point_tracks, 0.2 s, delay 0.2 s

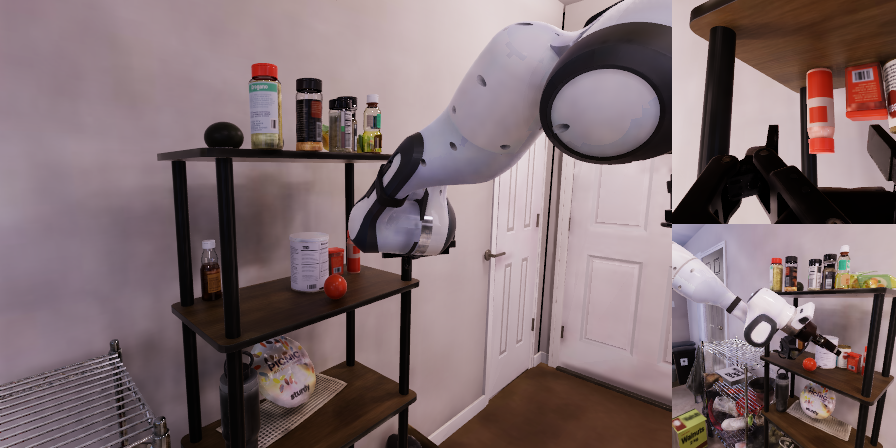R 116 42 944, -15 42 89, -98 5 -19, 66. Camera 308, -1 -99 -14
0: (395.6, 220.2, 0.837)
1: (397.6, 239.6, 0.953)
2: (365.3, 241.7, 0.936)

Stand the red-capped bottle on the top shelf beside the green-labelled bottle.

0: (375.0, 225.7, 0.894)
1: (379.5, 241.6, 1.011)
2: (348.7, 243.0, 0.997)
